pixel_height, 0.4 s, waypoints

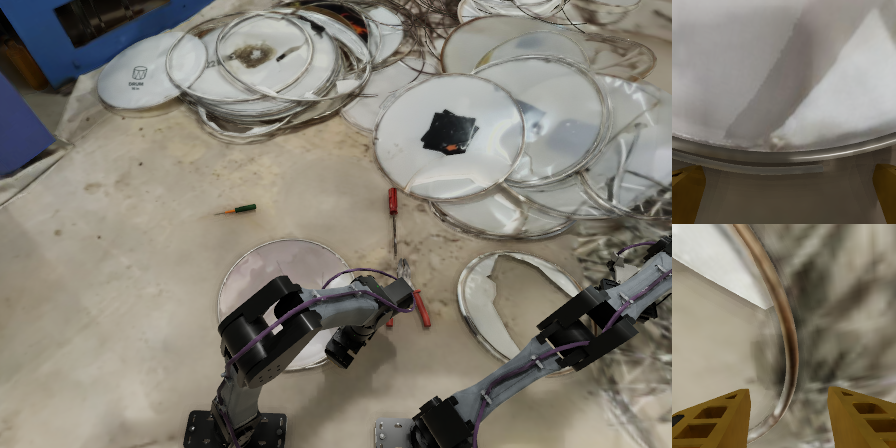R 617 874 356, -1 100 0, 96 1 -29, 42. L 43 928 317, -15 98 10, 58 1 81, 93. Camera 945, 1 83 56, 100 -1 0

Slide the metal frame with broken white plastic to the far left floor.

R606313071500500500501 L349338014497497501499
